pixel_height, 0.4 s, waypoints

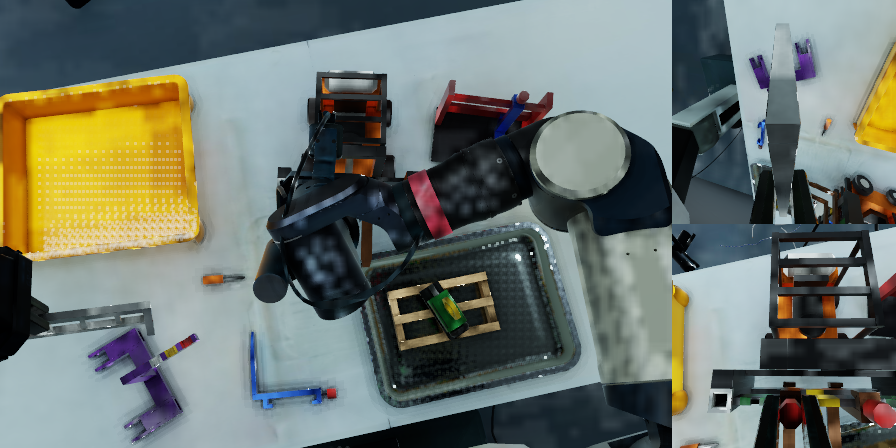R -15 776 221, 2 84 55, 100 0 -4, 16. L -352 667 28, 23 94 -24, -23 29 93, 10. Camera 992, 0 98 21, 100 0 0

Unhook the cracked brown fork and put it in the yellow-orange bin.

R334185218500500500484 L035318325500500500490
